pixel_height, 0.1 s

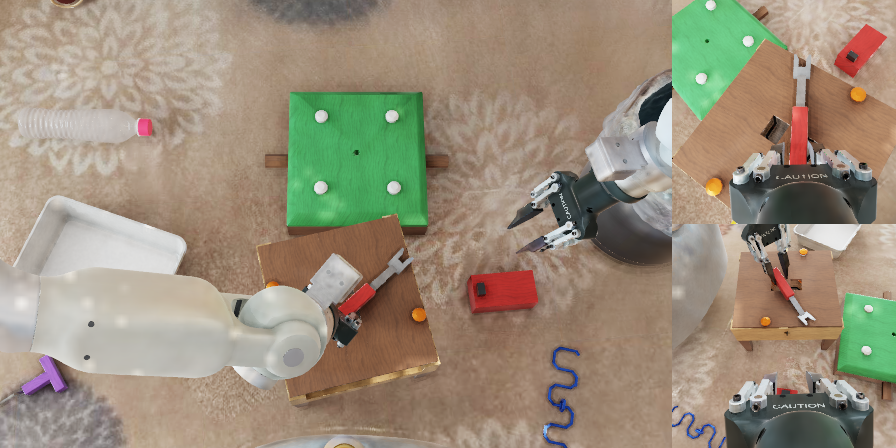R 248 956 327, -48 87 -12, -24 1 97, 36. L 13 1059 253, 25 92 30, 75 1 -66, 30. Camera 1238, 0 94 34, 100 0 0

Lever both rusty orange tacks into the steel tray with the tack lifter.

R518238282500500500501 L341320175522501478501
